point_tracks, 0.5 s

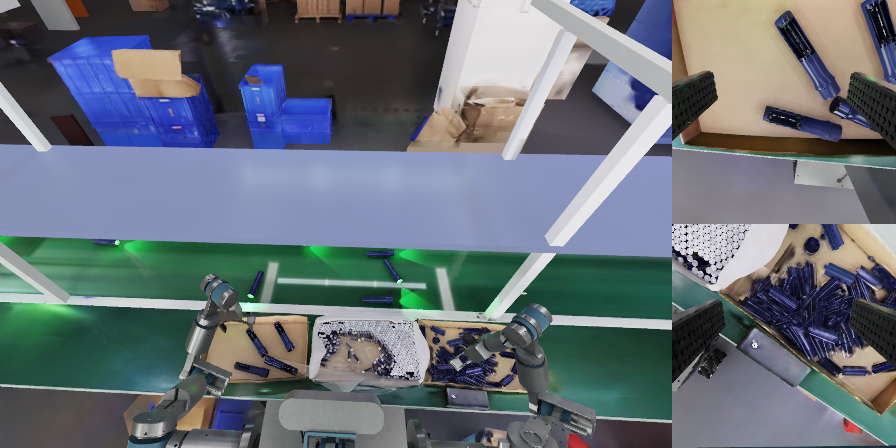R 425 448 1050, -4 50 86, 83 -47 31, 92. L -372 408 1182, 0 65 76, 100 -3 3, 93. Camera 1302, -1 -67 -74
0: (475.5, 349.9, 0.947)
1: (448.7, 365.3, 1.033)
2: (471.7, 345.5, 1.068)
10: (231.2, 317.0, 1.091)
11: (254.1, 329.6, 1.183)
12: (224.4, 330.9, 1.180)

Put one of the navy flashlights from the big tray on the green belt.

0: (475.5, 349.9, 0.947)
1: (448.7, 365.3, 1.033)
2: (471.7, 345.4, 1.068)
10: (245.5, 326.9, 1.125)
11: (264.1, 330.2, 1.240)
12: (235.9, 341.6, 1.206)
